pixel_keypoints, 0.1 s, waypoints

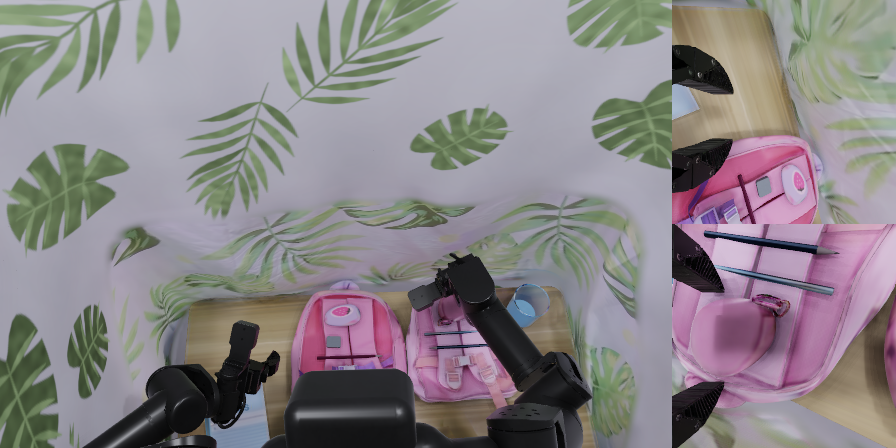R 330 203 1497, 22 39 89, -36 -82 45, 97. L -175 300 1323, 15 -11 98, 97 22 -13, 52. Camera 1474, -1 -47 -88

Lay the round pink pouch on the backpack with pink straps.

R626591485637639487618584485 L409721500440700500409686500
